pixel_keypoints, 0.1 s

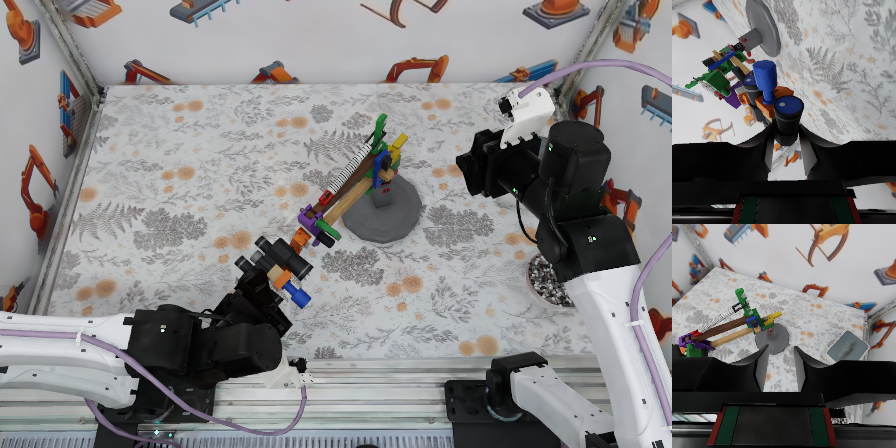R 210 -105 772, -37 -61 70, 92 -32 20, 40. L -128 99 814, 37 -32 87, -57 67 48, 37. Camera 948, 1 -50 -87

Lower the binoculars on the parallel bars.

R687465500620407499655387500 L378647499420599488426587509
